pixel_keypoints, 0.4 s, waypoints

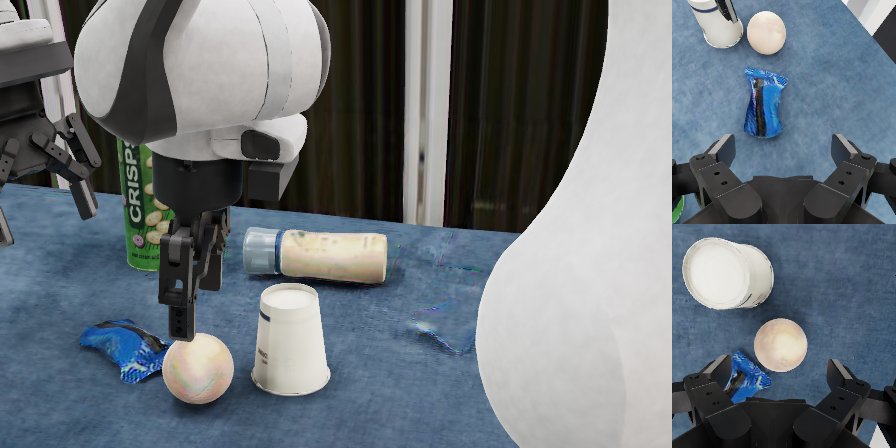R -124 73 955, -6 90 42, -14 41 -90, 85. L -280 2 1047, 34 94 6, -70 29 -65, 85. Camera 550, 0 -91 -41

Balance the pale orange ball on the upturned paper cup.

R363437500376584498346665502 L166324497160522497255476497
